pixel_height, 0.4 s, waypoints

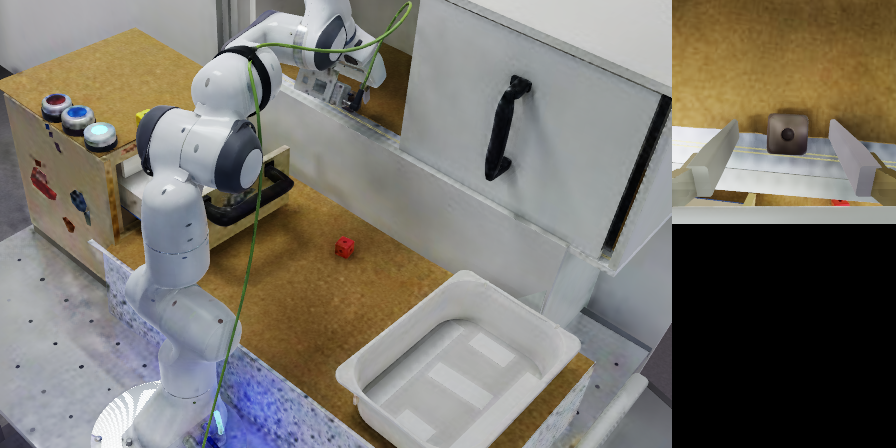R 86 987 1627, 24 91 33, 81 -1 -58, 79. Camera 1279, 3 65 76, 100 -5 0

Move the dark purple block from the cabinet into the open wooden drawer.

R352099271501501500501
